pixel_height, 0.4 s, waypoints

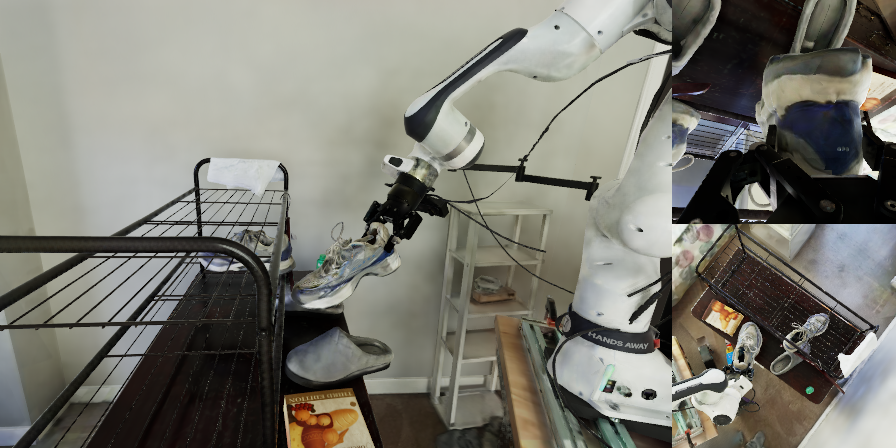R 104 243 707, -49 80 -36, 58 0 -81, 72. Camera 510, 1 27 96, 100 -5 0

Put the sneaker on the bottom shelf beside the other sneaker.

R319268236488515520461
